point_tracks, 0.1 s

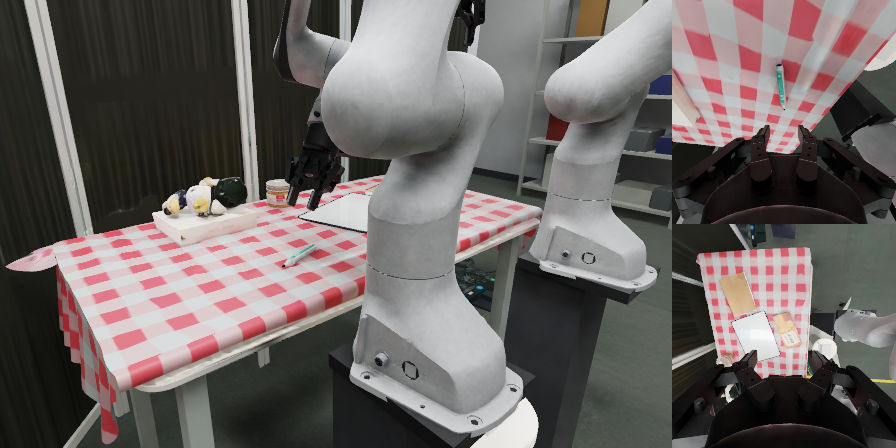R 269 -422 1002, -2 93 37, 62 31 -72, 85. L -68 -49 879, -31 94 -13, 81 20 -55, 45. Camera 378, 0 -94 -33
0: (457.8, -15.3, 0.957)
1: (433.4, 43.0, 1.039)
2: (470.2, 43.2, 0.964)
10: (321.5, 146.2, 0.894)
11: (315.2, 202.6, 0.861)
12: (290.9, 197.3, 0.897)

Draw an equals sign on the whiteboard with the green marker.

0: (457.3, -18.3, 0.956)
1: (433.1, 40.5, 1.038)
2: (470.0, 40.1, 0.963)
10: (319.9, 152.3, 0.906)
11: (313.0, 207.6, 0.870)
12: (288.5, 202.1, 0.904)
